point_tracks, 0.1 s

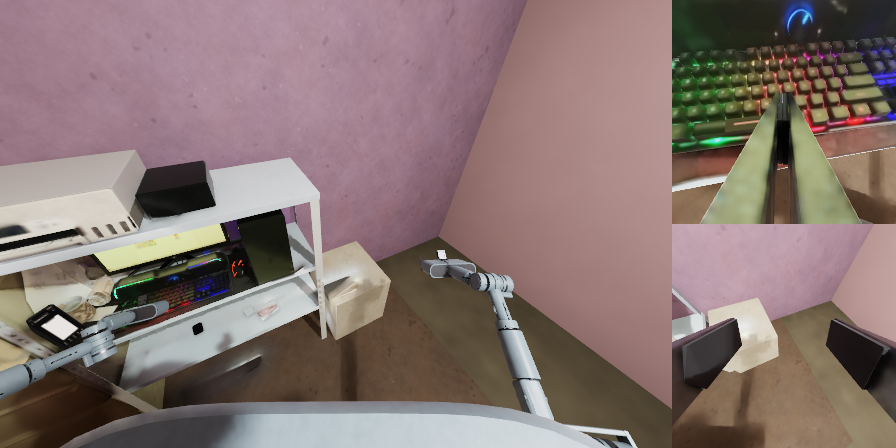R 404 156 929, -1 -3 100, 100 -3 1, 88. L -720 334 888, -21 16 96, 95 -20 24, 0. Base. Camera 846, 0 -79 -61
0: (445.2, 267.1, 0.809)
1: (418.3, 261.1, 0.929)
2: (443.5, 260.2, 0.929)
10: (139.8, 313.0, 0.772)
11: (162.0, 305.4, 0.891)
12: (156.4, 306.8, 0.886)
base: (0.000, 0.000, 0.000)

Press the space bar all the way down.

10: (139.2, 310.9, 0.766)
11: (161.5, 303.4, 0.884)
12: (155.9, 304.8, 0.880)
